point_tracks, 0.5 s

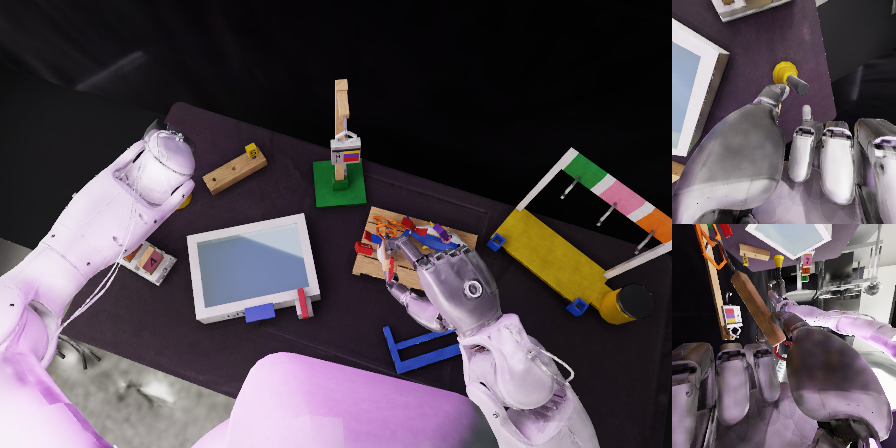R 78 53 724, -59 -27 76, -10 96 26, 16, tips -47 -81 193, -46 -107 194, -27 -77 97, -7 -80 91, 11 -88 81. L -334 -105 998, -50 31 81, -5 -94 33, 35, tips -50 73 194, -49 116 194, -27 77 97, -6 80 92, 12 87 83. Camera 1032, 0 -34 -94
0: (453.8, 292.3, 0.633)
1: (391.6, 249.1, 0.719)
2: (388.2, 272.9, 0.729)
3: (-0.047, -0.081, 0.193)
4: (-0.046, -0.107, 0.194)
5: (-0.027, -0.077, 0.097)
6: (-0.007, -0.080, 0.091)
7: (0.011, -0.088, 0.081)
10: (182.9, 144.4, 0.901)
11: (168.7, 158.5, 1.007)
12: (166.9, 183.6, 0.989)
13: (-0.050, 0.073, 0.194)
14: (-0.049, 0.116, 0.194)
15: (-0.027, 0.077, 0.097)
16: (-0.006, 0.080, 0.092)
17: (0.012, 0.087, 0.083)

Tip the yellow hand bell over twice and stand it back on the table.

0: (457.8, 287.6, 0.606)
1: (391.8, 248.6, 0.695)
2: (389.9, 262.2, 0.700)
3: (-0.048, -0.080, 0.194)
4: (-0.045, -0.107, 0.194)
10: (183.0, 144.5, 0.901)
11: (168.9, 158.0, 1.008)
12: (167.1, 184.1, 0.989)
14: (-0.048, 0.115, 0.194)
